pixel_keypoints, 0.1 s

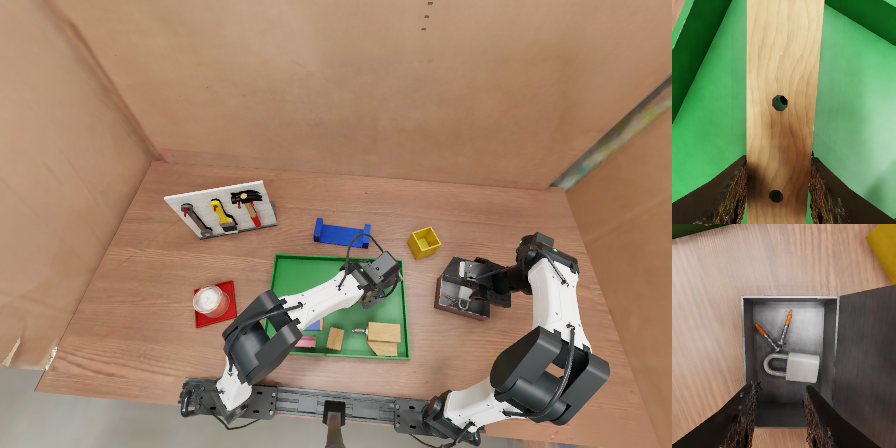R 379 183 777, -26 40 88, 26 -85 46, 28. L 97 193 853, 19 24 95, 46 84 -31, 39. Camera 881, 1 -48 -87

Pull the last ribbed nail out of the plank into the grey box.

R672585501637614498638586503 L526596512530601520527593505
